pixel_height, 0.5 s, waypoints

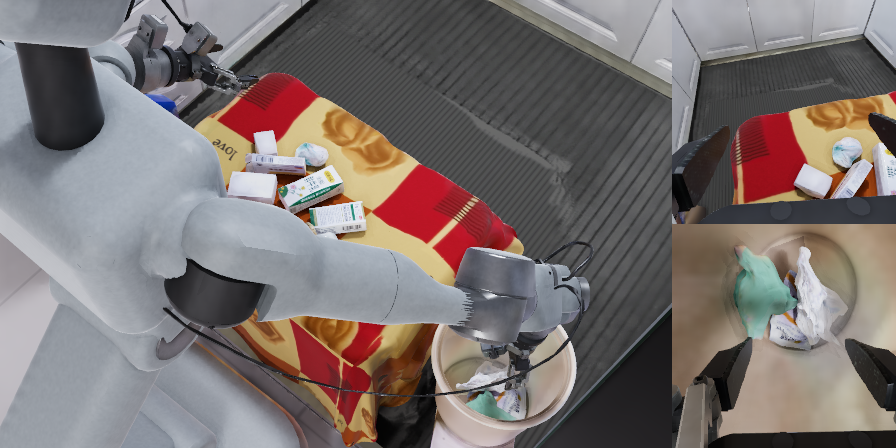R 338 1434 509, -5 100 -8, -3 8 100, 76. L -175 1041 958, 61 57 55, 67 -1 -74, 100. Camera 1810, 0 86 51, 100 0 0

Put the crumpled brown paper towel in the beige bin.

R473306549489471518501
